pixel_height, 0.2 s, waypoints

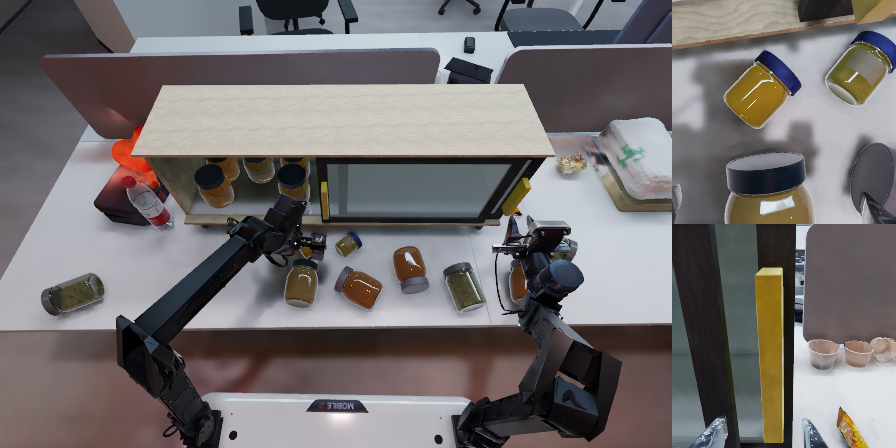R 439 679 424, 1 -1 100, 100 0 -1, 37. L -101 730 388, 18 90 41, 97 -11 -21, 88. Camera 891, -1 85 52, 100 1 0

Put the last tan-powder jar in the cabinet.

R521221212500500500499 L297261135479496511501
